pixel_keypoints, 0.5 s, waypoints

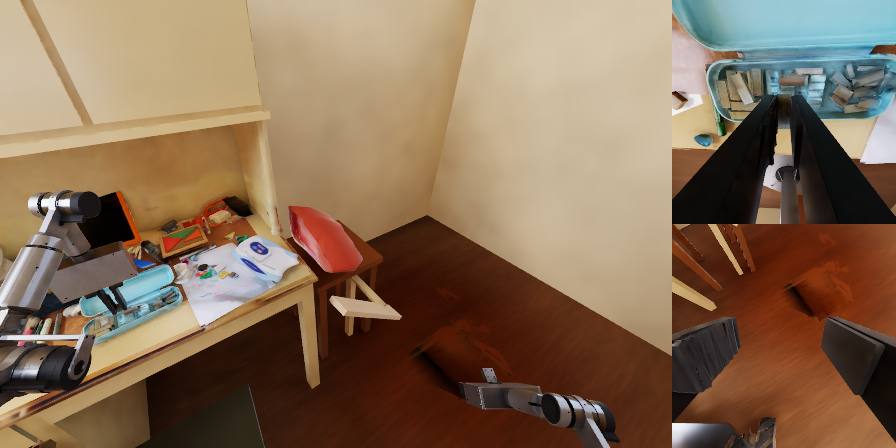R 397 462 762, -1 42 91, 100 0 1, 72. L -553 206 688, 0 82 57, 80 -34 49, 11. Base. Camera 627, 0 -82 -57

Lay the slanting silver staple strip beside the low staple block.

R664754500624745500656745500 L258578516287624512276630517 B500500500
